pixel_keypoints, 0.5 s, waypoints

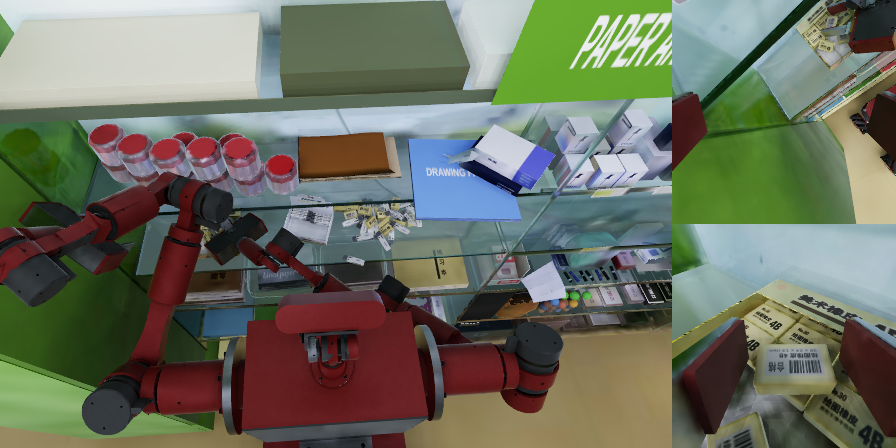R -348 3 1193, -63 -34 70, 72 -58 38, 50. L -479 21 838, -5 -3 100, 80 60 6, 92. Camera 1051, 0 -53 -85

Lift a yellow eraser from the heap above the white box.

R410522468378508460394487460 L239521500295538500251491500
